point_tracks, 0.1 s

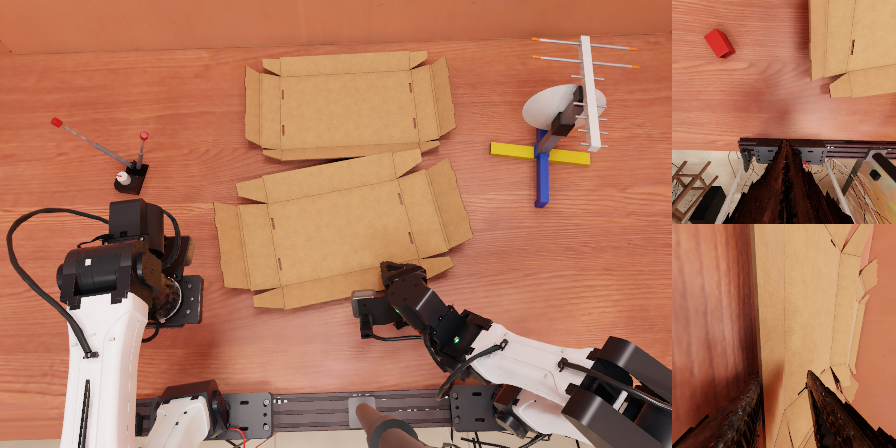R 94 94 867, -37 -37 85, -15 -88 -45, 38. L -231 131 720, 1 34 94, 100 -5 1, 0. Camera 885, -1 -33 -95
0: (422.2, 310.8, 0.765)
1: (389.4, 289.0, 0.880)
2: (386.2, 262.3, 0.854)
10: (153.0, 295.1, 0.607)
11: (189.0, 310.3, 0.720)
12: (175.7, 311.0, 0.720)

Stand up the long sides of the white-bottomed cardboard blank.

0: (422.4, 309.8, 0.767)
1: (389.4, 288.6, 0.882)
2: (386.3, 262.0, 0.856)
10: (153.0, 295.1, 0.607)
11: (189.1, 310.4, 0.720)
12: (175.8, 311.1, 0.720)
